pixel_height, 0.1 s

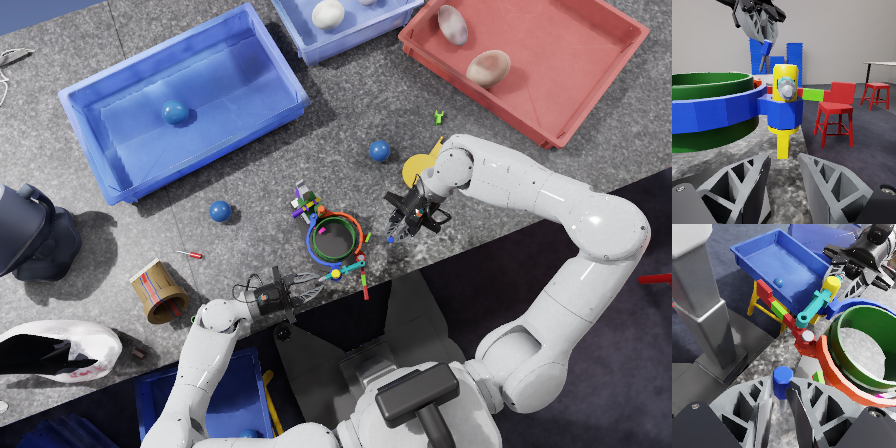R 143 1039 233, -45 75 -49, -83 -14 54, 13. L -45 1131 129, 93 14 34, 34 2 -94, 20. Camera 1257, 0 97 24, 100 0 0

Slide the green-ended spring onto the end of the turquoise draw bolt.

R386243231490504503487 L317283125500500500501
